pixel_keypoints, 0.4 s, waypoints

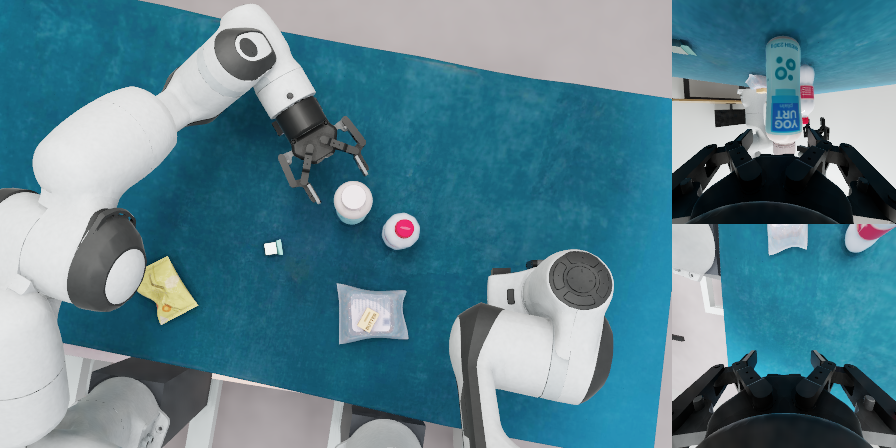R 321 143 1018, 14 24 96, 2 -97 24, 84. L 9 -64 1058, 51 86 9, 86 -51 4, 85. Camera 1198, 0 -9 -100

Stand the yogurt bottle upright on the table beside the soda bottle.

R709617500697681499693581501 L444291496508359497453408496
